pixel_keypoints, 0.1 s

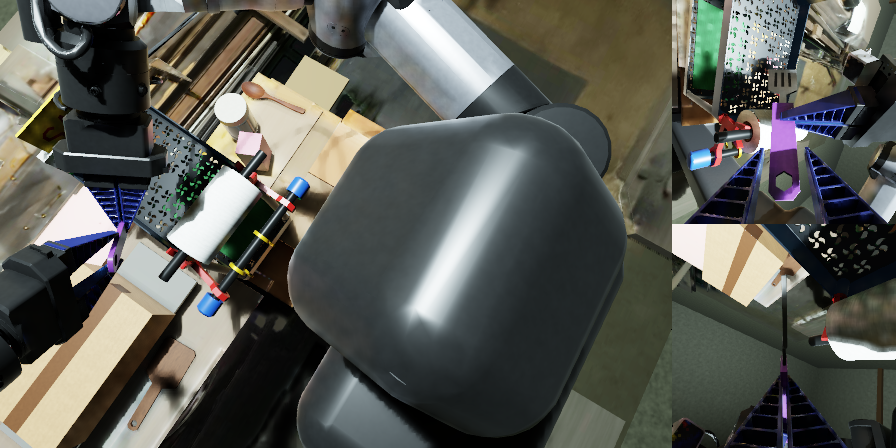R -286 0 528, -20 82 54, 95 3 30, 6. L -281 32 492, 24 -51 82, 16 -81 -56, 42. Camera 950, 0 -18 -98

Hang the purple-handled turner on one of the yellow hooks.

R285370501285495497301496494 L184649482267512482277575489
